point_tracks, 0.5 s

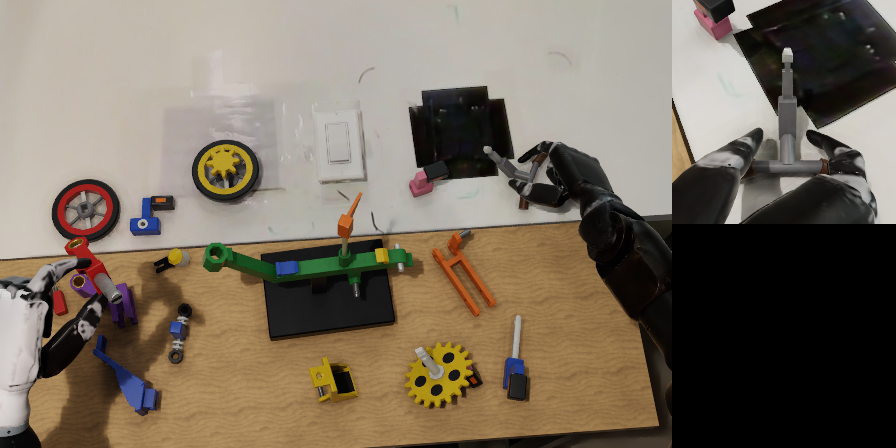R 260 -75 1202, -63 1 77, 39 -86 33, 33, tips 15 86 170, 14 134 189, 6 91 124, -8 97 116, -31 110 118. L -246 57 849, 68 -56 47, -28 -79 -54, 31, tips -12 94 163, -12 148 170, -3 110 116, 11 112 111, 35 114 109. Camera 1118, 0 -35 -94
0: (589.4, 166.3, 1.109)
1: (511.1, 187.2, 1.193)
2: (522.8, 156.5, 1.211)
3: (0.015, 0.086, 0.170)
4: (0.014, 0.134, 0.189)
5: (0.006, 0.091, 0.124)
6: (-0.008, 0.097, 0.116)
7: (-0.031, 0.110, 0.118)
10: (-9.8, 354.6, 0.794)
11: (82.5, 260.3, 0.835)
12: (104.6, 298.5, 0.863)
13: (-0.012, 0.094, 0.163)
14: (-0.012, 0.148, 0.170)
15: (-0.003, 0.110, 0.116)
16: (0.011, 0.112, 0.111)
17: (0.035, 0.114, 0.109)

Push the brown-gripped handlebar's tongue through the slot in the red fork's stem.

0: (579.2, 167.1, 1.119)
1: (501.2, 189.4, 1.202)
2: (514.4, 155.2, 1.222)
10: (-9.7, 354.6, 0.793)
11: (89.5, 272.2, 0.844)
12: (98.1, 287.1, 0.855)
